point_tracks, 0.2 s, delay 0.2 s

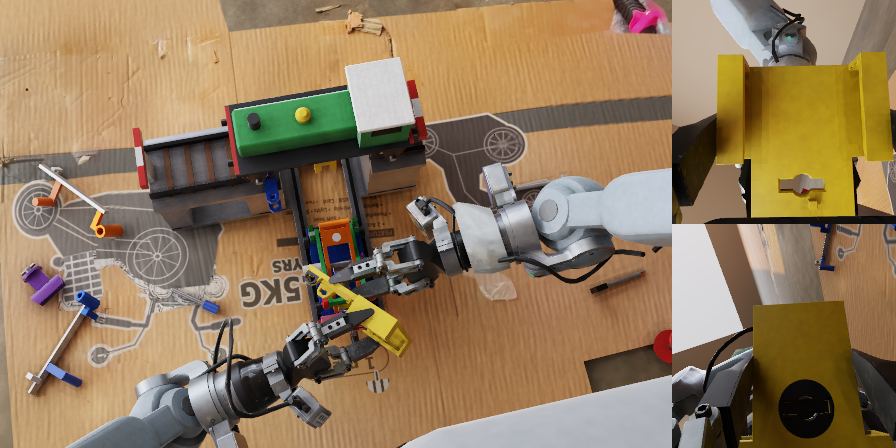R 10 79 980, -94 31 16, 28 39 88, 62. L 54 121 947, 89 -44 -8, 28 41 87, 91. Camera 1206, 0 -27 -96
0: (435.2, 258.2, 0.960)
1: (334.4, 276.6, 0.944)
2: (352.2, 297.3, 1.016)
10: (292.4, 366.3, 0.957)
11: (390.4, 336.7, 0.995)
12: (369.0, 309.5, 0.899)

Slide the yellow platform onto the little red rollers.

0: (435.3, 258.5, 0.960)
1: (339.2, 282.3, 0.962)
2: (348.2, 292.7, 0.998)
10: (292.5, 366.6, 0.957)
11: (391.4, 338.1, 0.999)
12: (368.1, 308.4, 0.894)
